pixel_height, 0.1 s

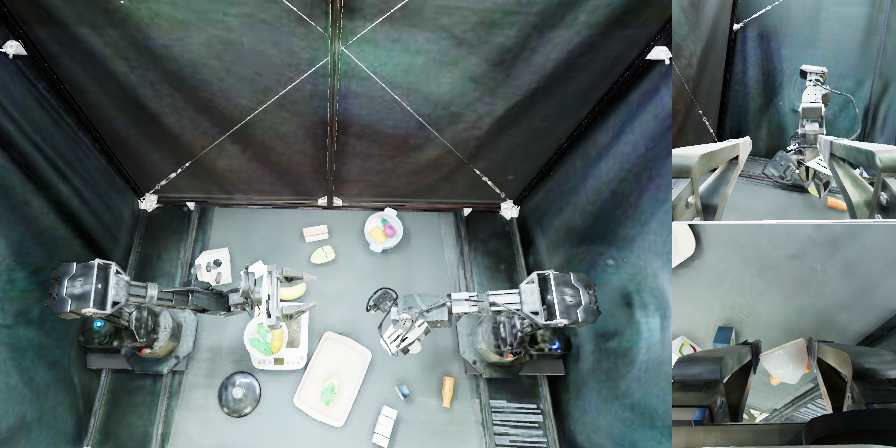R 228 1112 184, 22 96 -19, 78 -5 62, 36. L -32 936 276, 96 -25 9, 6 -14 -99, 60. Camera 1217, 2 90 43, 100 -3 0

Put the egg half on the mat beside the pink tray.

R417361088497493492493 L312291281500500500500
